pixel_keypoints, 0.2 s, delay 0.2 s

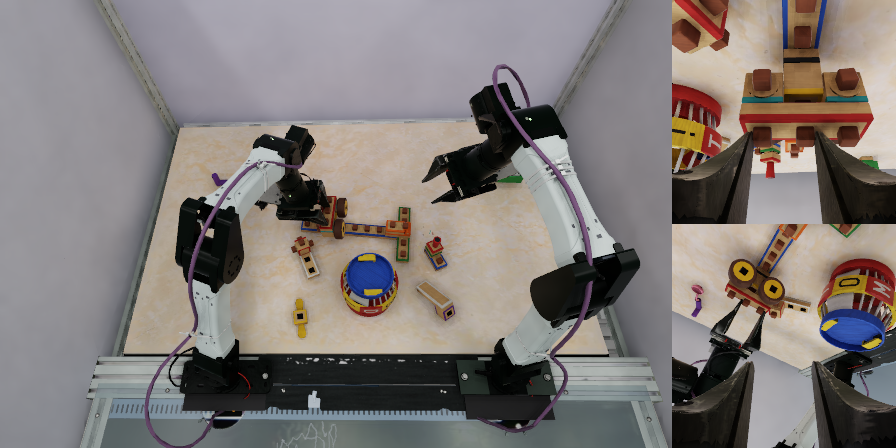R 202 -72 830, -28 28 92, 35 92 -17, 44. L -34 -25 1003, 24 50 83, 12 -87 48, 45. Camera 959, -4 -50 -87

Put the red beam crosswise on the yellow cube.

R633412500592424501606471499 L475443505489473501486499507
